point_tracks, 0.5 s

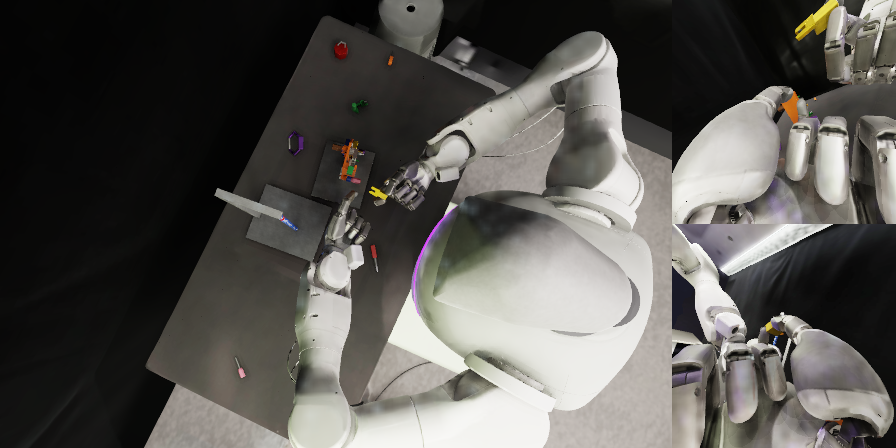R 112 -63 831, -48 44 -76, 34 -71 -62, 11, tips -47 -78 195, -45 -94 194, -29 -70 100, -9 -76 95, 8 -85 85. L 42 -74 892, 40 -87 -28, 31 -16 94, 14, tips -43 85 191, -41 105 190, -23 78 97, -4 79 90, 17 85 83. Camera 1089, 0 -9 -100
0: (403.2, 178.0, 0.923)
1: (382.4, 201.1, 0.841)
2: (388.1, 190.8, 0.822)
3: (-0.047, -0.078, 0.195)
4: (-0.045, -0.094, 0.194)
5: (-0.029, -0.070, 0.100)
6: (-0.009, -0.076, 0.095)
7: (0.008, -0.085, 0.085)
10: (333.6, 236.3, 0.925)
11: (355.1, 193.2, 0.908)
12: (351.4, 194.3, 0.876)
13: (-0.043, 0.085, 0.191)
14: (-0.041, 0.105, 0.190)
15: (-0.023, 0.078, 0.097)
16: (-0.004, 0.079, 0.090)
17: (0.017, 0.085, 0.083)

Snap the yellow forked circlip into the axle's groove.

0: (403.1, 178.0, 0.923)
1: (383.3, 199.3, 0.837)
2: (387.0, 192.6, 0.825)
3: (-0.048, -0.077, 0.196)
10: (336.3, 237.2, 0.933)
11: (354.1, 192.8, 0.921)
12: (350.6, 193.8, 0.887)
13: (-0.042, 0.086, 0.191)
14: (-0.041, 0.104, 0.190)
